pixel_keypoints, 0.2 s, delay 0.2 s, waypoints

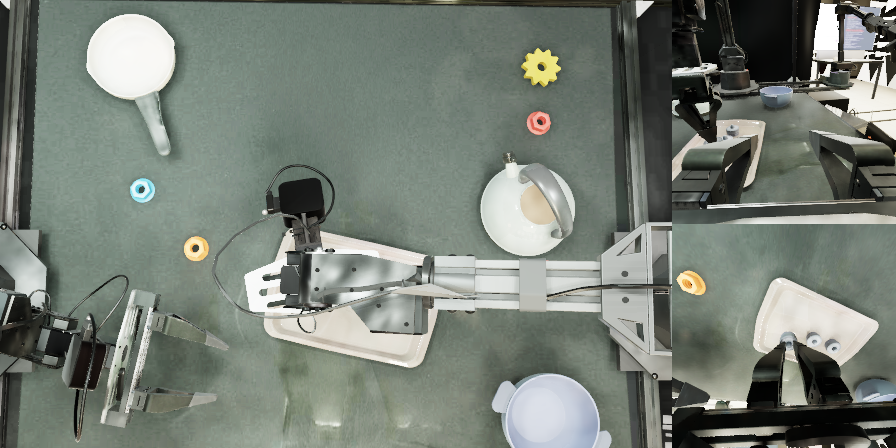R -28 81 787, -4 11 99, 98 -17 6, 8. L -142 169 725, 97 24 1, -24 96 -12, 50. Camera 856, 3 -11 -99

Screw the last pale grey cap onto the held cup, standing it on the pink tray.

R478588515472593513488590512 L278682500369766500386671500
